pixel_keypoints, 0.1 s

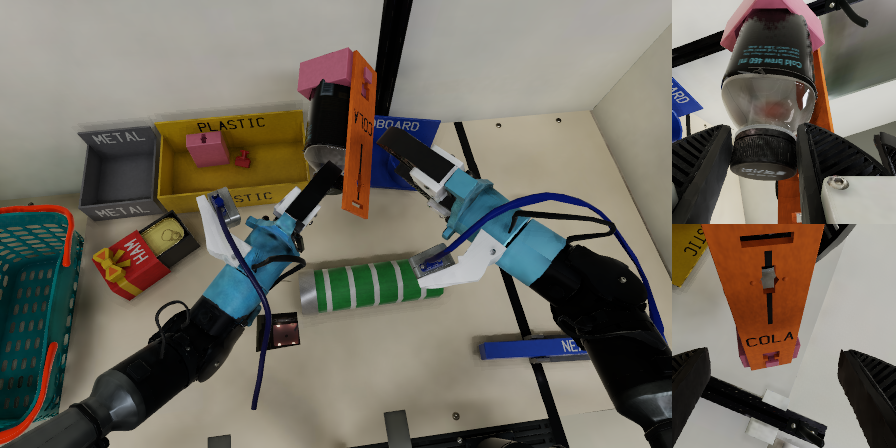R 74 -78 461, -70 -62 37, -33 -18 -93, 86. L -14 -55 500, 58 -77 28, 24 -17 -96, 39. Camera 706, 2 -42 -91

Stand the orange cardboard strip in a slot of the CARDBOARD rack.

R637532524563464530543421554 L415572495476457549472463474
